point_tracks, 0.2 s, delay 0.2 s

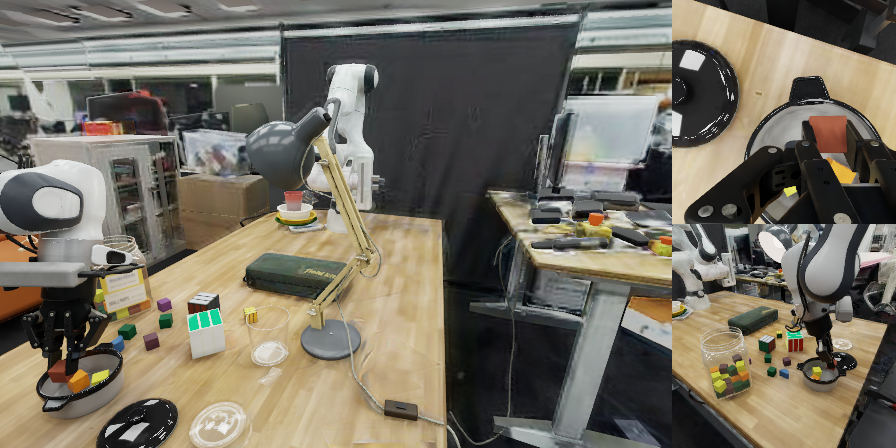R -460 240 556, -2 100 -8, -100 -2 -2, 26. Camera 493, 2 -95 -30
0: (69.4, 294.4, 0.566)
1: (76.7, 366.8, 0.557)
2: (49.2, 366.3, 0.556)

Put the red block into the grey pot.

0: (77.1, 315.3, 0.581)
1: (78.4, 385.6, 0.573)
2: (66.7, 385.6, 0.572)
